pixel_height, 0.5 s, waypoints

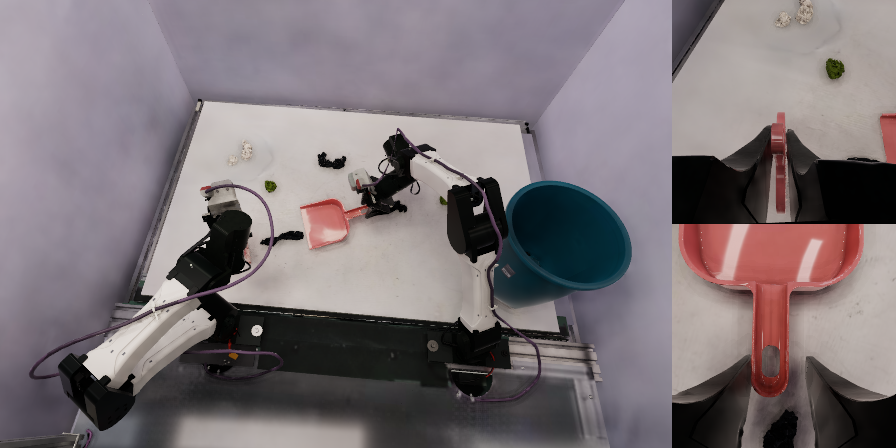R 96 908 519, -70 70 -16, -24 -2 97, 39. L -243 767 420, -24 33 91, 97 -1 25, 8. Camera 947, 1 89 46, 100 -1 0

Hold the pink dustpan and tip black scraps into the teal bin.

R363209047494500504501 L231215181500500500493
